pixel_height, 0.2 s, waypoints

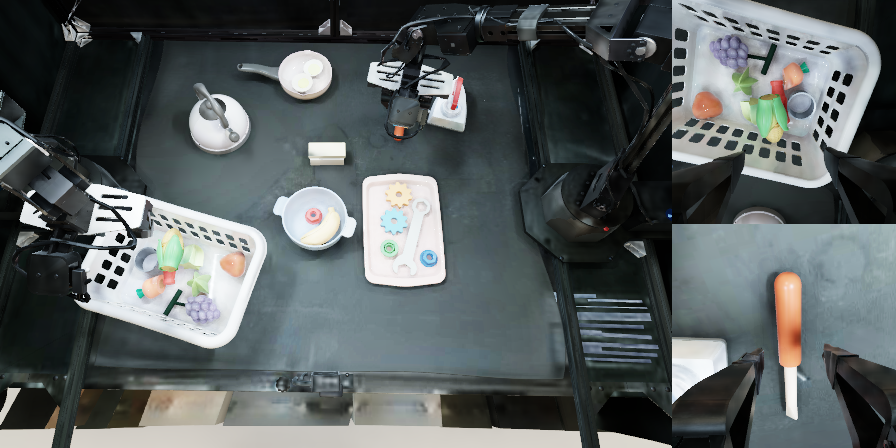R 138 731 516, 0 100 -1, -98 1 21, 38. L -311 597 210, 0 100 0, -100 0 4, 62. Camera 784, 0 94 35, 100 0 0

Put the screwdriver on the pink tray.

R403113036501498499499 L124231187500500500501
